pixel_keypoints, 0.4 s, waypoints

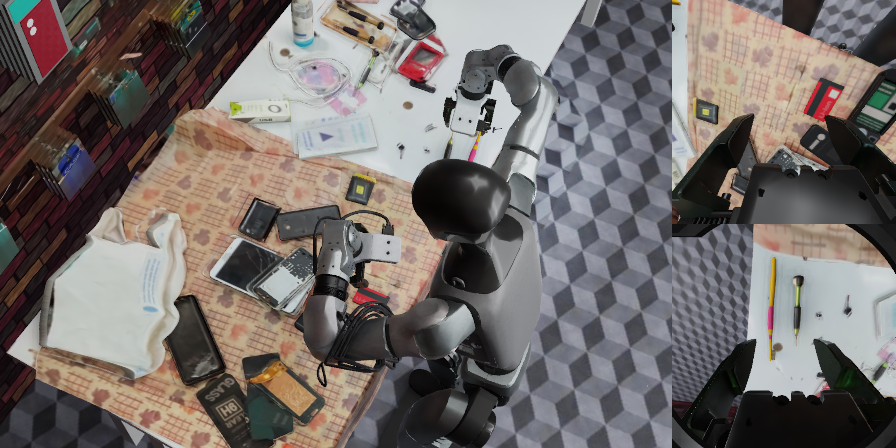R 265 -199 1955, -3 57 82, -95 -26 15, 65. L 56 75 1822, 30 32 90, -9 95 -31, 82. Camera 1684, 0 -51 -86

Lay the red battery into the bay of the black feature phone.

R637295500649363500607347500 L517540512513624501535560510
